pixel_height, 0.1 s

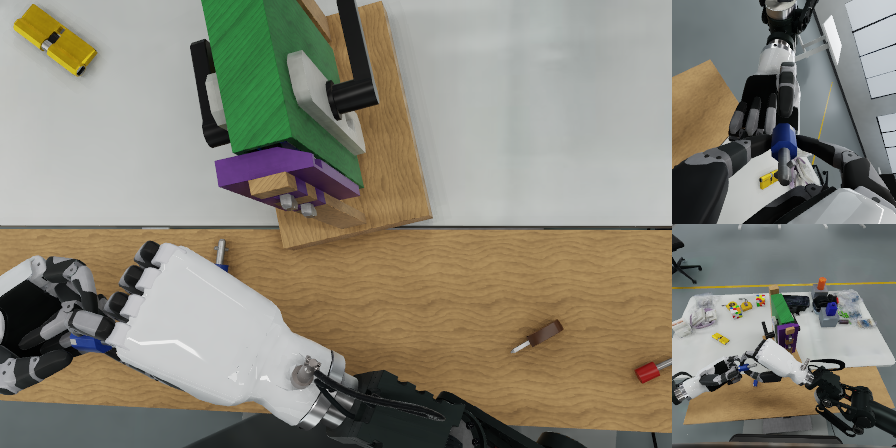R -297 553 -30, -93 36 4, -30 -84 44, 17, tips -4 117 203, -4 155 208, -13 120 143, -34 125 144, -52 130 146. L -309 557 -27, 86 -49 -16, 36 35 86, 30, tips 11 110 206, 12 161 211, 20 119 144, 41 125 145, 59 131 146. Camera 859, -21 97 8, 98 21 0

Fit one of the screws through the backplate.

R088337306500500500483i500501500 L083335303500499500506i500499500m500500500
